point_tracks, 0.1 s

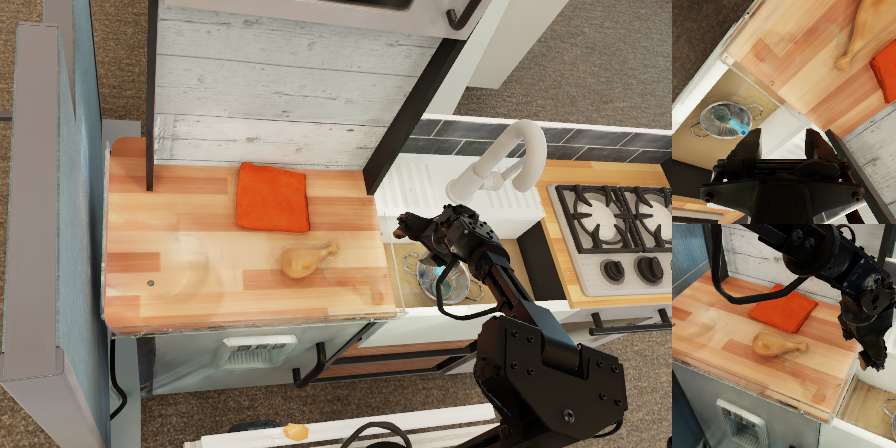R 112 25 803, -24 9 97, -72 -69 -11, 42. Camera 876, 29 -45 -84
0: (453.9, 235.4, 0.687)
1: (431.8, 256.7, 0.807)
2: (400.6, 226.4, 0.799)

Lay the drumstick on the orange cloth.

0: (411.9, 228.6, 0.674)
1: (386.6, 261.8, 0.787)
2: (359.4, 225.1, 0.784)
